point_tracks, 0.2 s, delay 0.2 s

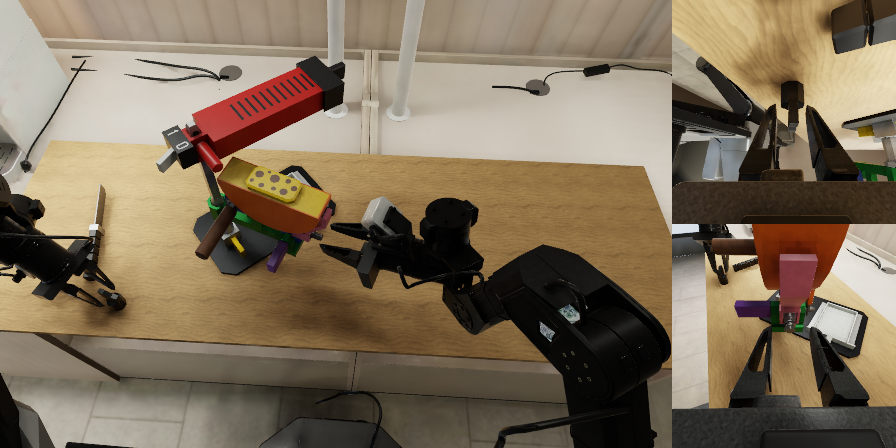R -5 22 690, -90 -21 38, 39 -78 49, 32. L -391 117 751, 47 62 63, 37 -79 50, 26. Camera 774, 0 -53 -85
0: (407.8, 257.1, 0.644)
1: (326.0, 252.1, 0.677)
2: (339.4, 225.1, 0.703)
10: (39.4, 252.2, 0.675)
11: (111.2, 282.0, 0.762)
12: (94.1, 305.6, 0.740)

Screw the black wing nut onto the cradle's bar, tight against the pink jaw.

0: (407.8, 257.1, 0.644)
1: (325.9, 252.3, 0.677)
2: (339.5, 224.9, 0.703)
10: (40.6, 252.3, 0.675)
11: (111.8, 282.5, 0.762)
12: (96.1, 304.5, 0.741)
